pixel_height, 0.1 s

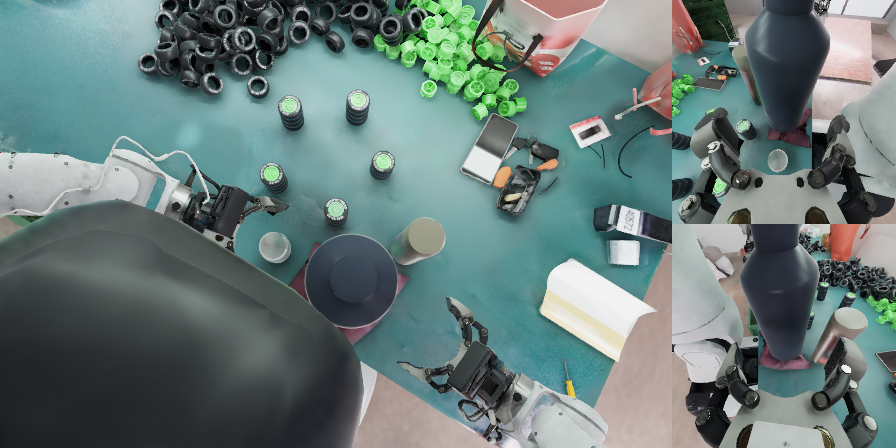R 133 737 -51, -76 24 60, 63 5 78, 119. L -98 738 76, 90 27 -34, -34 -4 -94, 119. Camera 1007, 0 99 15, 100 0 0

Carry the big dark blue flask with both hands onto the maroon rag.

done
